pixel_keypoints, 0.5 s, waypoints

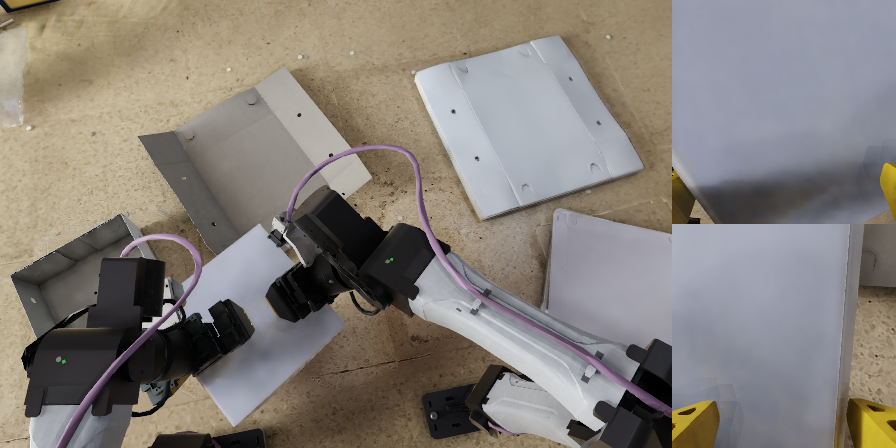R -60 89 661, -59 28 76, 61 -47 64, 63. L -171 174 621, 24 22 94, 80 -60 -7, 94. Camera 812, 0 -35 -94

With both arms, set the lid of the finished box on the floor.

R555591495480651475507600483 L381697502458634493400709513
